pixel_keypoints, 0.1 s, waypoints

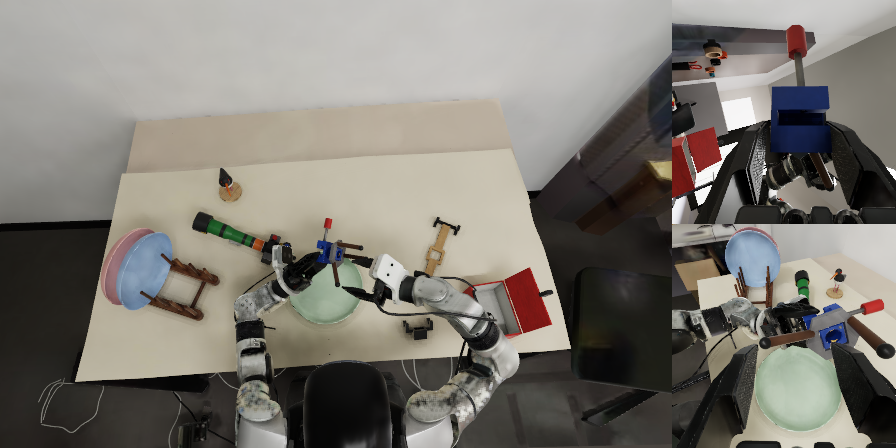R 33 104 806, -86 -16 48, 37 -84 40, 52. L -33 71 885, 75 -58 -30, -48 -18 -86, 41. Camera 1023, 1 -43 -90

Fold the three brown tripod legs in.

R556599516495600512508559518 L446592501483548520488549481
